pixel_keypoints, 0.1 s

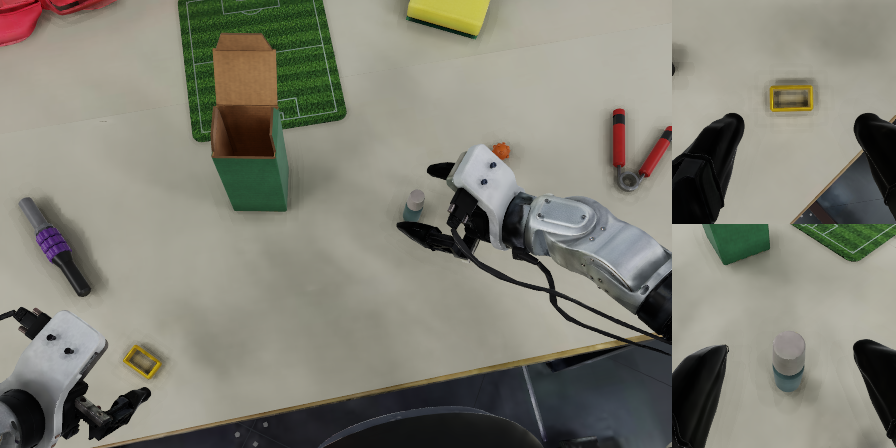R 95 -26 671, -77 -21 60, 48 -81 33, 72. L -221 146 590, 31 -11 95, 82 53 -21, 62. Camera 672, 0 -35 -94

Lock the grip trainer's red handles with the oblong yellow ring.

R691502502568523501608414504 L176799500309761499243684501
